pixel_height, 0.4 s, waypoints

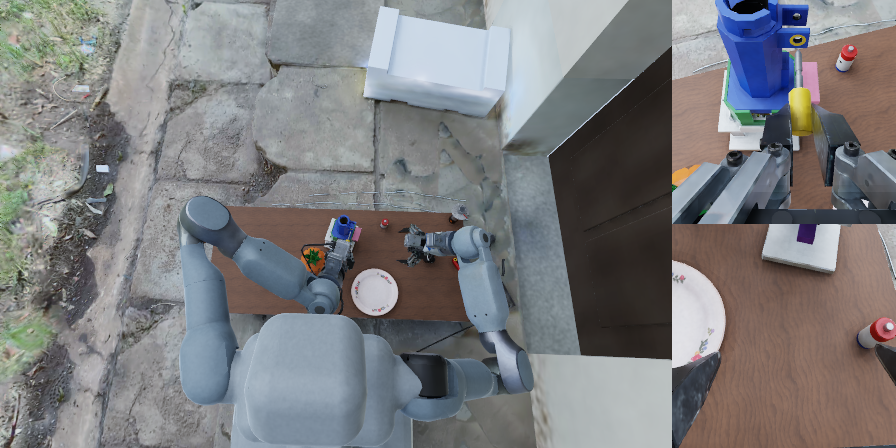R 213 1254 329, -58 80 17, 10 -14 98, 98. L 31 1168 312, 24 70 67, 95 -2 -31, 13. Camera 1529, 0 95 31, 100 0 0

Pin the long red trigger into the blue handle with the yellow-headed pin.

R419255252505479453501 L347244361500500500487
